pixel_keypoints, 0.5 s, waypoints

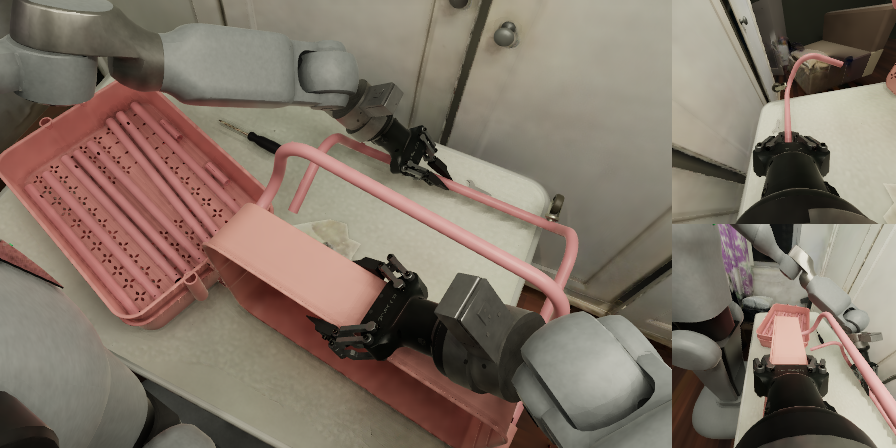R -7 77 602, -65 -14 75, 56 -75 34, 75. L 196 -73 927, 73 49 48, -44 87 -23, 16. Camera 833, 0 -46 -89

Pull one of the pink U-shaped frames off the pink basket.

R572643500480628512508572489 L541345539589392545593377536
